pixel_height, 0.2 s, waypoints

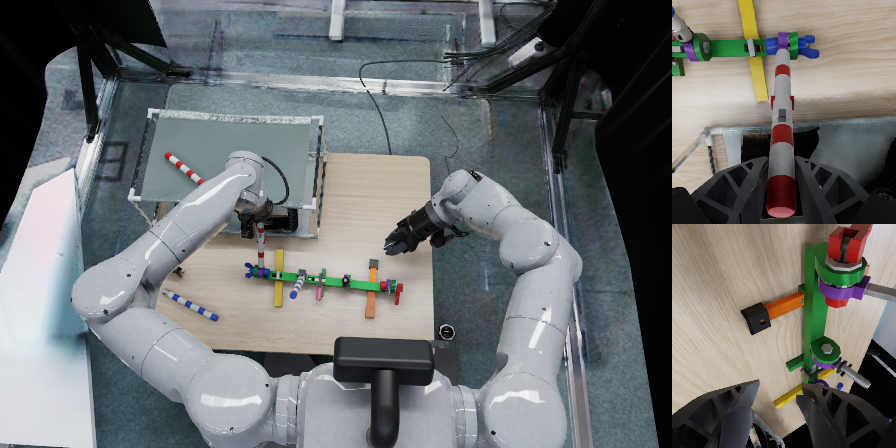R 129 1197 439, -66 70 -26, -20 -50 -84, 31. L -184 1109 470, -1 100 9, -99 -2 13, 16. Camera 1304, 0 92 38, 100 0 0

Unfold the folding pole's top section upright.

R387245107500500500501 L260220192488499503484
